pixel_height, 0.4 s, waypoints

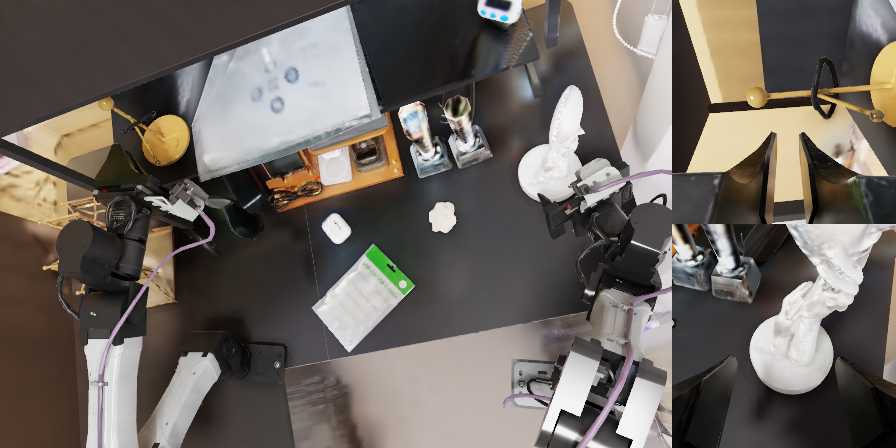R 74 978 297, -46 22 86, 88 -1 48, 82. L -575 706 326, 4 9 99, 0 100 -9, 18. Camera 1083, -30 92 25, 95 31 0

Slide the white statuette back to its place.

R576196096485514496501 L123155377500500500501
